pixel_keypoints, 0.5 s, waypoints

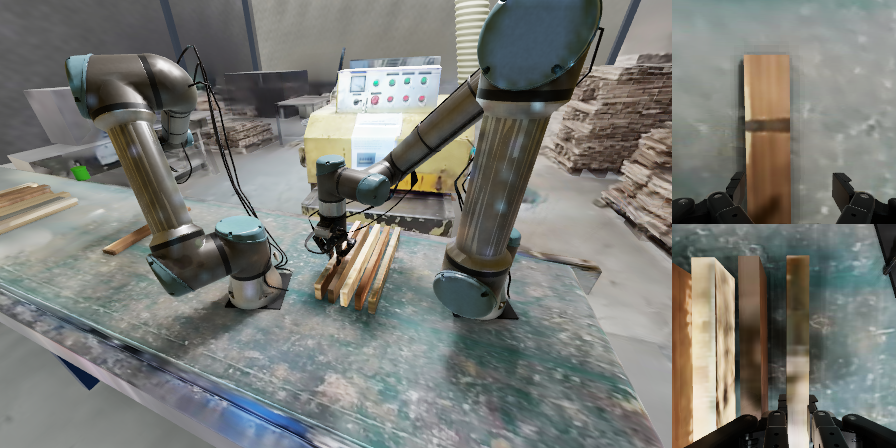R -2 113 844, 4 86 51, -93 -16 33, 18. L -731 -73 1127, 6 86 50, 93 13 -34, 80. Camera 571, -4 -86 -51

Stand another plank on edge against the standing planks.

R498505500502555503497553496 L309435503330478503311473505
